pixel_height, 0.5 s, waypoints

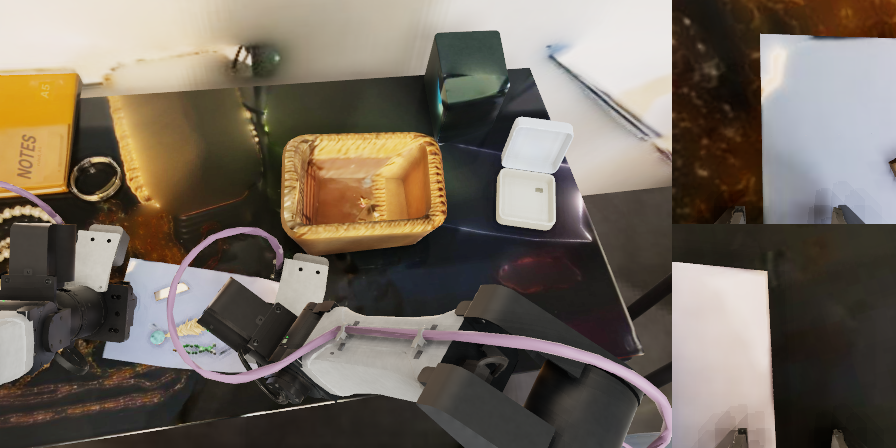R -23 818 270, -6 88 48, 99 13 -11, 25. L -236 818 299, 17 88 45, 98 -13 -13, 26. Camera 834, 4 89 45, 100 -5 0

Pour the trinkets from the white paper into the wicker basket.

R284325018500500500488 L119302019499500499487
